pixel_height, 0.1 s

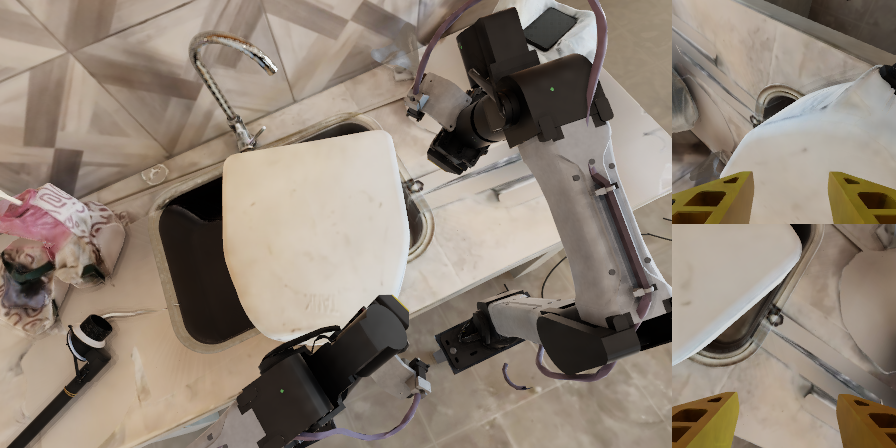R 112 532 348, -21 89 41, 57 -23 79, 50. L 0 626 88, 38 79 48, -61 60 -51, 36. Camera 845, -12 92 37, 99 13 0

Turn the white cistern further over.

R450143310503487492499 L383308237491490493501
